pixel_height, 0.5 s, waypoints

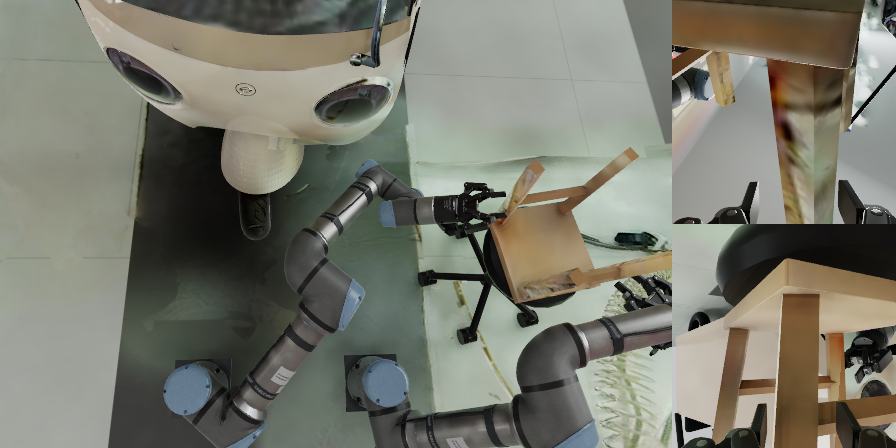R 821 1036 239, -60 25 76, -79 -5 -61, 51. L 532 1040 427, 86 -51 -7, 12 6 99, 58. Camera 1596, 10 94 33, 99 -10 0

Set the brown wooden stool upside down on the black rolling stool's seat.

R621281542500499499490 L502209536501501500490
